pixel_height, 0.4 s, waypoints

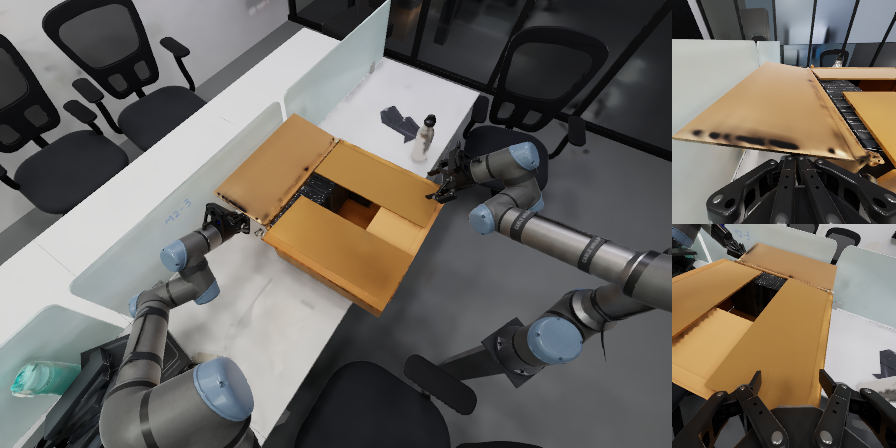R 310 846 634, -63 74 23, 19 -14 97, 87. L -302 915 562, 42 51 75, 87 -1 -49, 0. Camera 1107, 0 87 50, 100 0 0

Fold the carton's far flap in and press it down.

R427186261500500500501 L247209232501504500500
